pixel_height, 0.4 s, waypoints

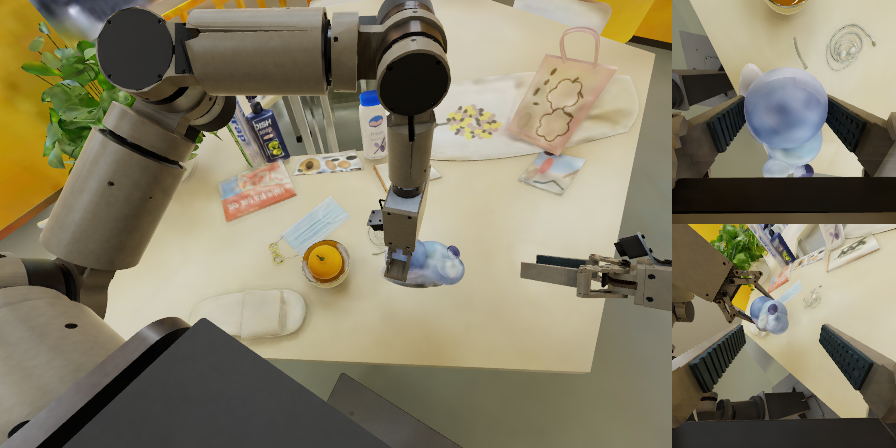R 203 402 179, -78 43 45, 61 67 43, 74. L 41 447 228, 0 100 0, 35 0 94, 66. Base. Head 32 59. Camera 624, -14 81 57, 99 17 0

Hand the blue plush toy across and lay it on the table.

R496272204531480460502 L404258176500500500480 B500500500 E500500
